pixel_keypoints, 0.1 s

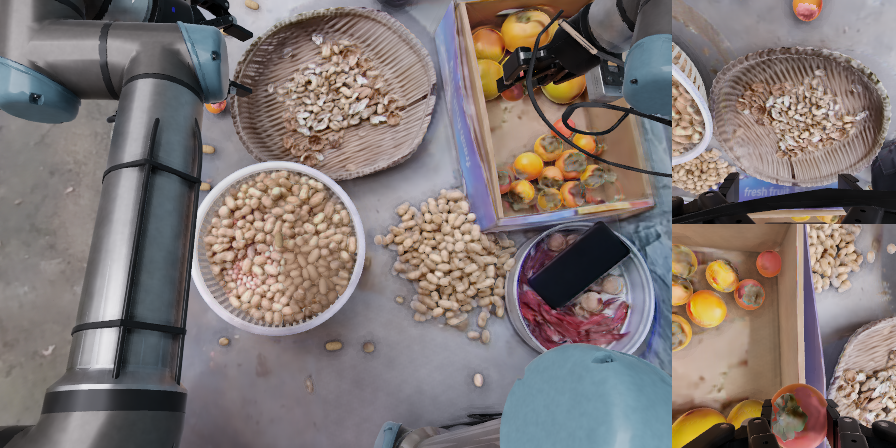R 287 -223 759, -34 15 93, -93 6 -35, 42. L -130 -232 690, 62 11 78, -1 -99 14, 82. Camera 884, 7 -14 -99

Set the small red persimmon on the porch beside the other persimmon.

R683239495615286462606280471 L397203488471203473468308472
